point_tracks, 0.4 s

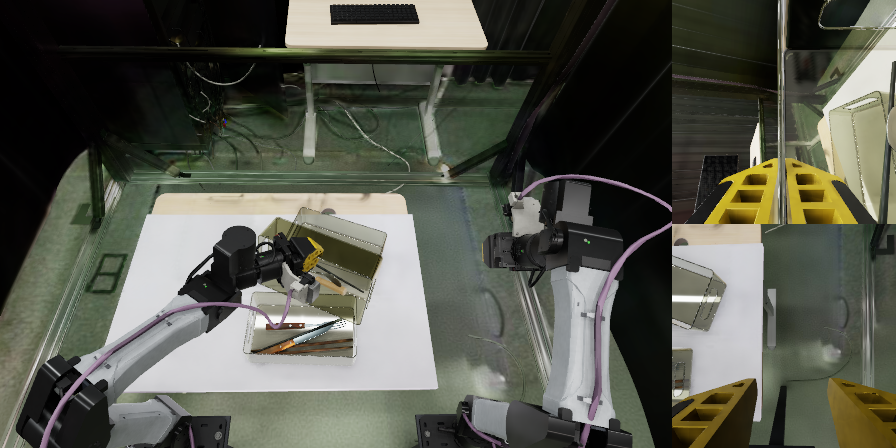R 328 56 752, -4 10 99, 100 0 4, 46. L -39 56 793, 85 -23 48, -14 77 62, 3. Camera 959, 3 -57 -82
0: (539.2, 250.7, 0.633)
1: (488.0, 252.7, 0.751)
2: (521.2, 252.6, 0.753)
10: (262.0, 267.6, 0.736)
11: (316.5, 255.2, 0.800)
12: (317.7, 247.0, 0.786)

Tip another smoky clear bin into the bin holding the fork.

0: (539.2, 250.8, 0.633)
1: (488.0, 252.8, 0.751)
2: (521.3, 252.7, 0.753)
10: (258.7, 273.9, 0.726)
11: (316.0, 256.5, 0.778)
12: (316.5, 250.2, 0.764)
